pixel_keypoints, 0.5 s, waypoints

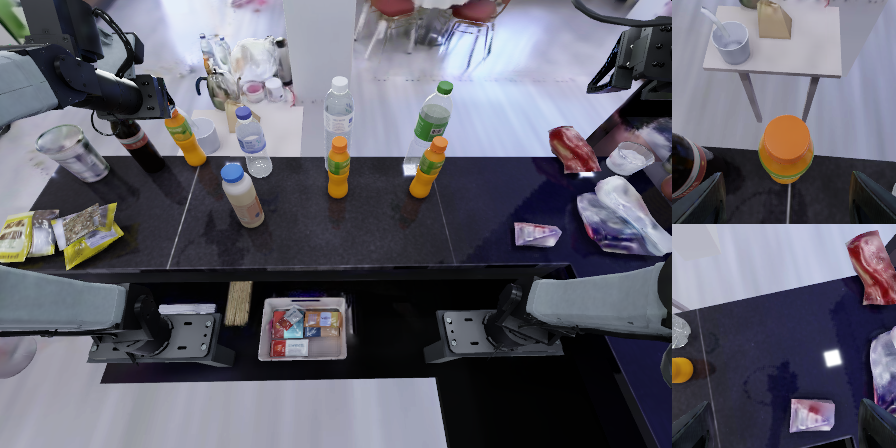R 401 -191 391, 9 -4 100, 98 16 -8, 70. L -357 -233 547, -8 -27 96, 100 -7 7, 61. Camera 554, 2 -51 -86

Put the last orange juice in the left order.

R881214500754290499818302501 L300318617354331595312334595
